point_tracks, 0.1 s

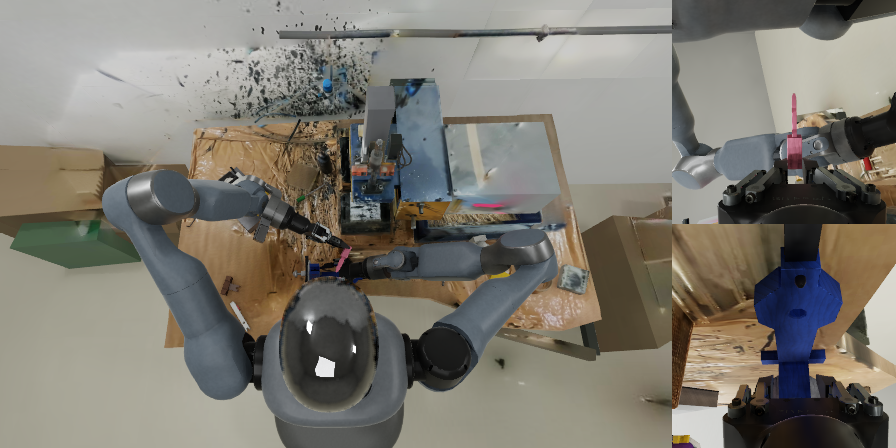R -52 172 1270, -86 18 48, 0 93 -36, 46. L 27 63 1052, 88 44 19, -27 14 95, 16. Camera 1283, -1 -36 -93
0: (352.0, 270.9, 1.213)
1: (320.6, 265.7, 1.282)
2: (320.3, 285.1, 1.258)
10: (307.0, 228.0, 1.029)
11: (343.8, 247.4, 1.069)
12: (347.6, 246.3, 1.035)

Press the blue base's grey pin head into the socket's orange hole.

0: (350.5, 270.6, 1.215)
1: (319.3, 265.4, 1.284)
2: (319.1, 285.1, 1.260)
10: (307.0, 228.0, 1.029)
11: (344.7, 247.1, 1.061)
12: (346.8, 246.6, 1.042)
